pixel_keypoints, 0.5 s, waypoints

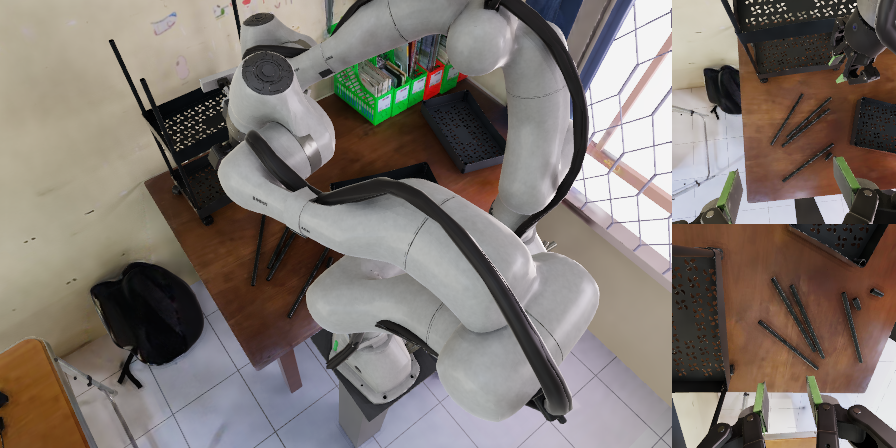R -175 -210 1219, -3 65 76, 75 52 -41, 41. L -188 -142 925, -28 17 94, 80 -49 33, 87. Camera 1219, -1 -56 -83

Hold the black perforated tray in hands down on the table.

R475376573467421562484425580
